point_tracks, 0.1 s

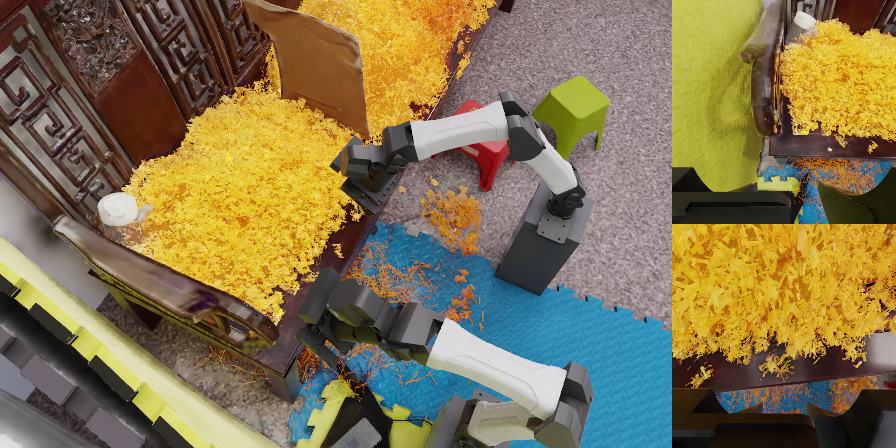R 96 -43 1399, -26 31 91, 56 -72 40, 54. L -23 199 1067, -67 5 74, 44 -78 45, 73. Camera 1592, 0 -50 -86
0: (393.6, 188.0, 1.290)
1: (367.6, 217.2, 1.384)
2: (384.0, 195.4, 1.414)
10: (370.7, 338.7, 0.979)
11: (334.9, 311.0, 1.088)
12: (312.1, 354.7, 1.046)

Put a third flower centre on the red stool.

0: (385.6, 186.7, 1.302)
1: (360.3, 215.9, 1.397)
2: (376.8, 194.1, 1.427)
10: (370.6, 338.7, 0.979)
11: (334.9, 311.0, 1.089)
12: (312.1, 354.7, 1.046)
